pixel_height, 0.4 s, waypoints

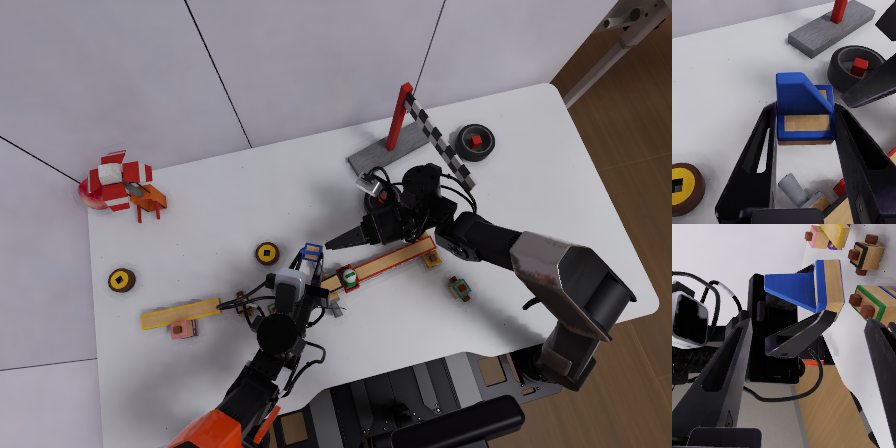R -5 649 147, -94 21 -28, 16 97 19, 64. L -47 669 133, 25 27 93, 97 -9 -24, 31. Camera 823, 0 96 28, 100 0 0

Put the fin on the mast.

R336244177501500501501 L283271153493452496469
